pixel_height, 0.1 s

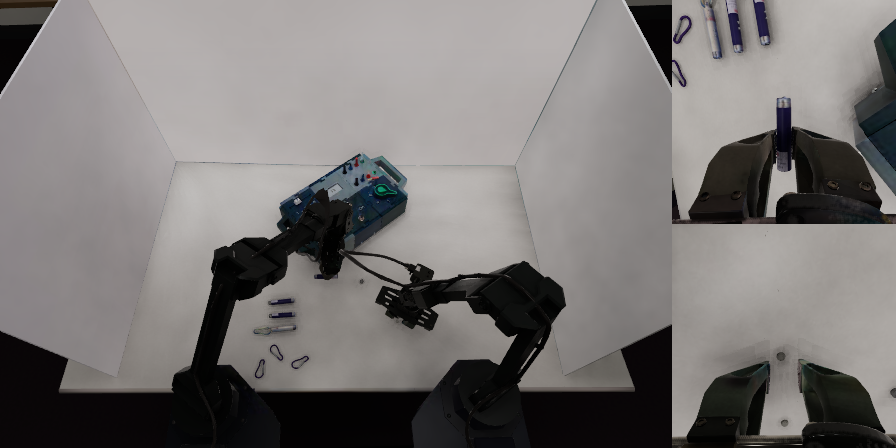R 142 1048 340, -11 99 5, -87 -13 47, 22. L -44 1000 444, -18 92 -34, 6 35 93, 12. Camera 1078, -2 86 51, 100 2 0

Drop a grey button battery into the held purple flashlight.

R399318030500500500499 L329275095481502485488
